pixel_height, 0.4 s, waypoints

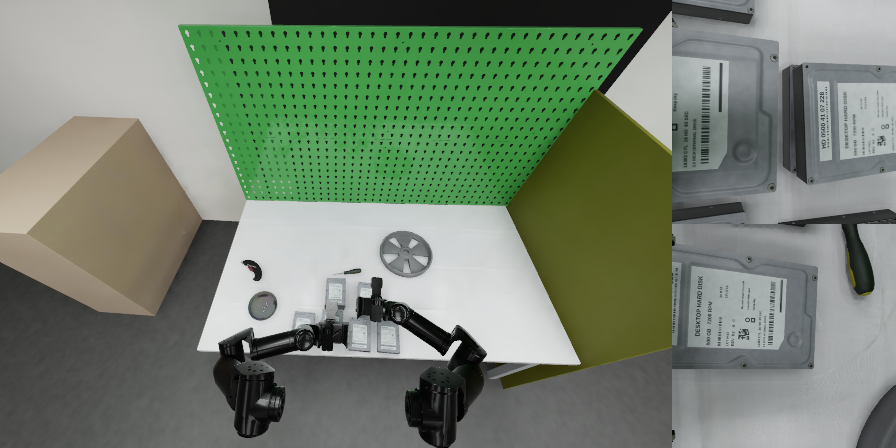R 166 1220 475, 3 90 43, 100 0 -9, 108. L -24 1251 381, 4 91 42, 100 0 -10, 99. Camera 1299, 0 79 62, 100 0 0

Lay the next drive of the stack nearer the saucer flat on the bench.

R370301079499500500500 L331328026500499500471
